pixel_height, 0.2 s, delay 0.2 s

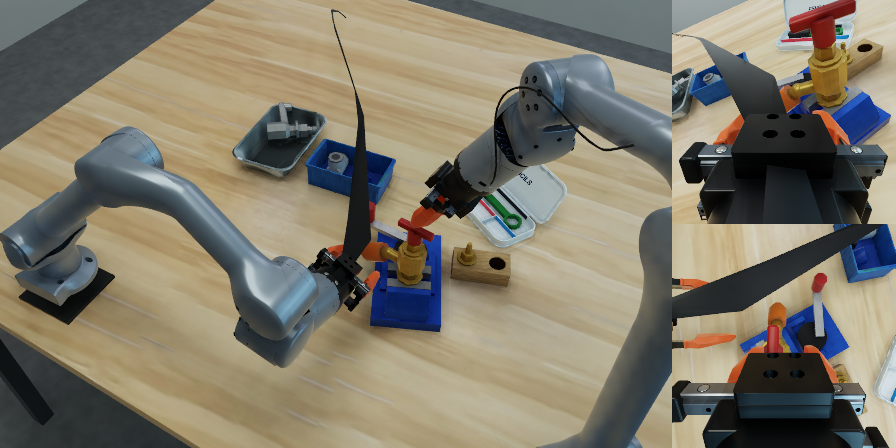R 127 657 627, -40 87 28, 58 0 81, 37. L 34 733 596, 43 46 78, 74 31 -59, 54. Camera 863, 0 74 68, 100 0 0

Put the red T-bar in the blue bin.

R430225201500501501501 L359263130500500500501
